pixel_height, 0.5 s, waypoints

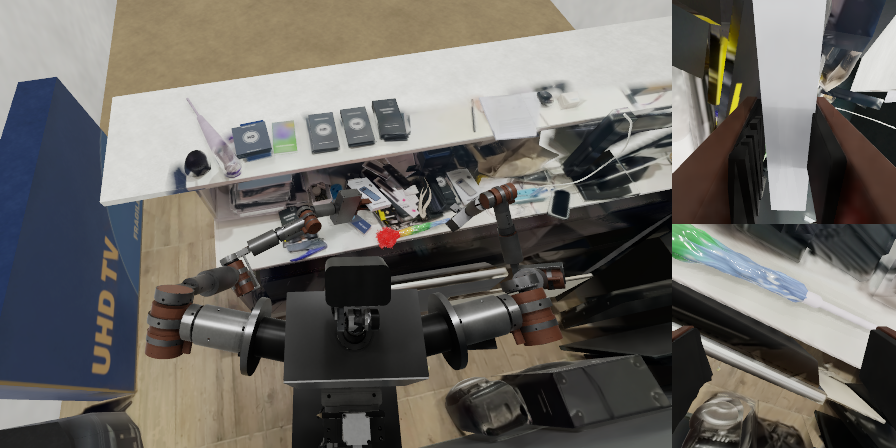R 475 1215 657, 1 96 28, 77 -18 62, 72. L 120 1223 735, 85 37 37, 26 -91 31, 17. Camera 1325, 0 89 46, 100 0 0

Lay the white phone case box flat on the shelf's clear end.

R457219110 L356206126511504504497
